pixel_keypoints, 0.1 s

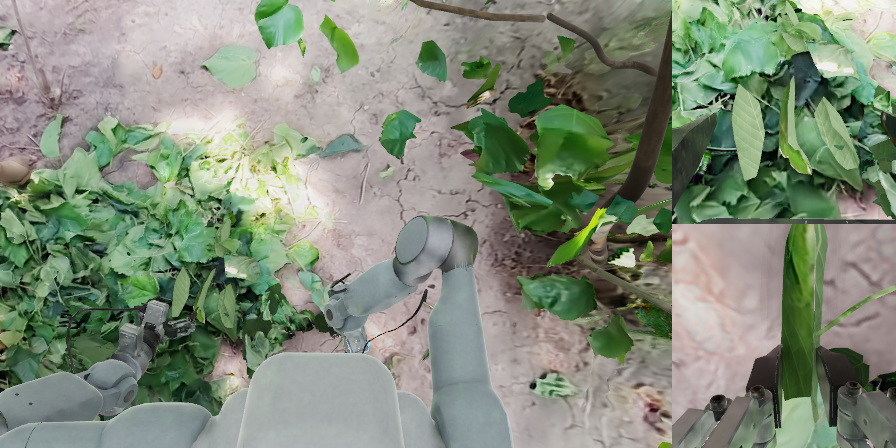R 24 303 1484, -1 35 94, -94 31 -13, 21. L -388 192 1311, 20 -44 88, 96 27 -9, 101. Camera 1561, 1 -36 -93

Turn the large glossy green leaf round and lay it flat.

R505648513506656511501663512 L321660500368627500321605500
